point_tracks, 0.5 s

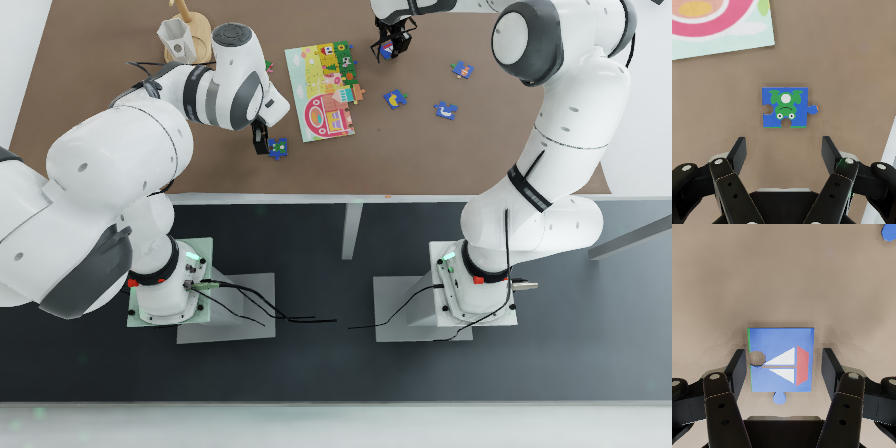R 155 -519 1142, -1 33 94, -51 -81 28, 61. L -182 -219 997, -1 33 95, 7 94 -32, 77. Camera 913, 1 -33 -94
0: (395.3, 13.2, 1.028)
1: (396.5, 57.2, 1.130)
2: (381.4, 38.2, 1.153)
10: (256.5, 110.8, 0.883)
11: (265.4, 155.7, 0.981)
12: (265.0, 122.6, 1.012)

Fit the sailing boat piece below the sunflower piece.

0: (395.5, 14.5, 1.029)
1: (396.7, 58.3, 1.131)
2: (381.6, 39.4, 1.153)
10: (257.1, 110.4, 0.884)
11: (265.7, 155.5, 0.981)
12: (265.4, 122.5, 1.014)
